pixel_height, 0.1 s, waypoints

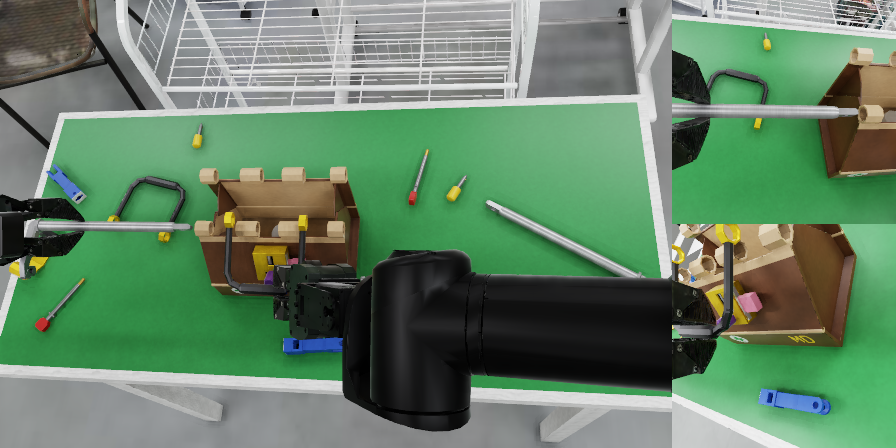R -192 735 252, -54 76 36, -7 38 -92, 11. L -483 723 356, 31 86 40, -8 44 -89, 14. Camera 915, -15 90 41, 99 16 0

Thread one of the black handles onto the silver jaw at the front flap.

R280292176500500500489 L076227191500500500486
